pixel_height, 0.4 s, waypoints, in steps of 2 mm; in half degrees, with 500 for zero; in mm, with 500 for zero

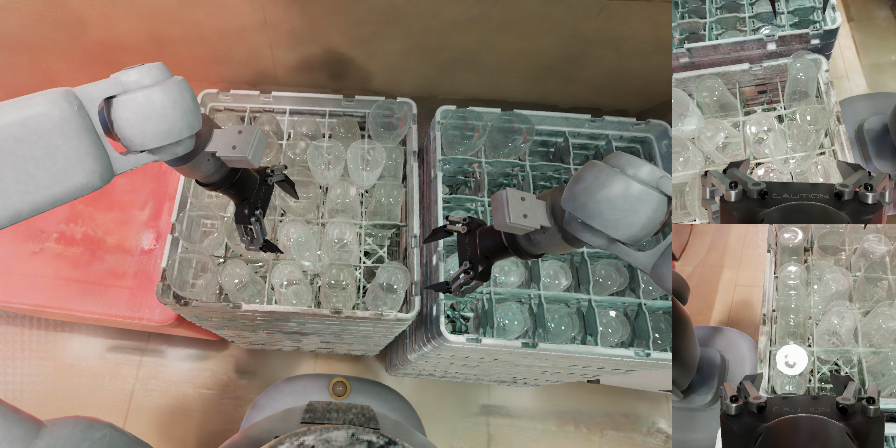R 145 668 192, -50 87 3, 5 0 100, 75. L -75 655 254, 41 91 -9, -23 0 -97, 96. Camera 1590, 0 93 36, 100 0 0

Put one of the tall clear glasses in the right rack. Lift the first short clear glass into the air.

R394278422499500500499 L315246427500500500500
